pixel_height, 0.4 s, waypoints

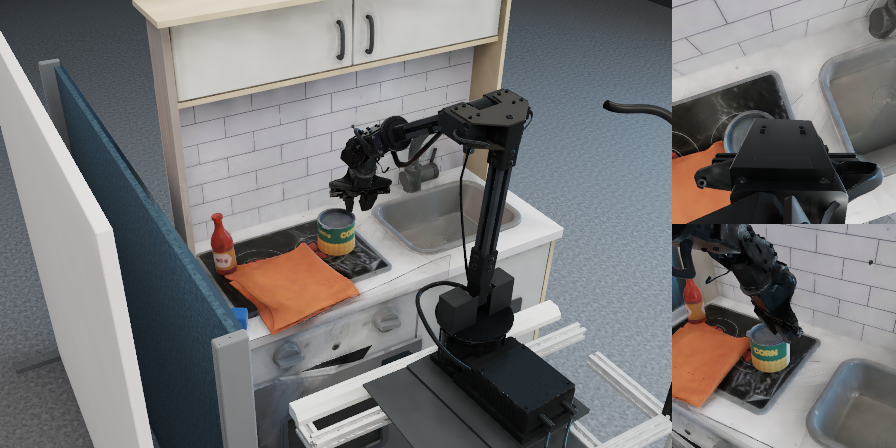R 33 665 1083, -11 90 42, 98 3 18, 16. Camera 746, 0 55 84, 100 0 0

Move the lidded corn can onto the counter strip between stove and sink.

R357203079500500499499
